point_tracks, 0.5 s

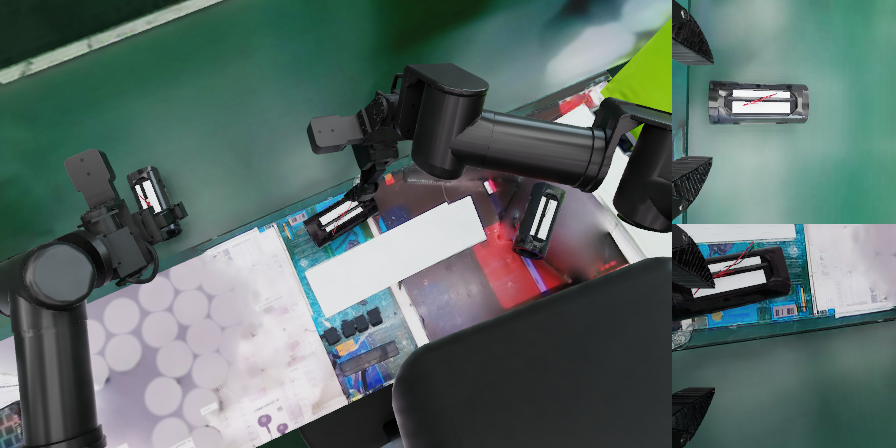R 13 -96 923, -36 29 89, -28 -94 20, 86. L -324 -4 864, -16 -14 98, 91 -41 9, 80. Camera 978, 0 -21 -98
0: (369.6, 145.4, 0.816)
1: (350.8, 199.4, 0.912)
2: (335.1, 147.5, 0.933)
10: (135.1, 231.9, 0.746)
11: (178.6, 210.0, 0.868)
12: (124.7, 233.2, 0.859)

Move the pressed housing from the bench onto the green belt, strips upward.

0: (364.0, 178.0, 0.803)
1: (356.7, 234.5, 0.897)
2: (324.0, 183.0, 0.917)
10: (135.1, 231.9, 0.746)
11: (178.7, 210.0, 0.868)
12: (124.7, 233.3, 0.859)
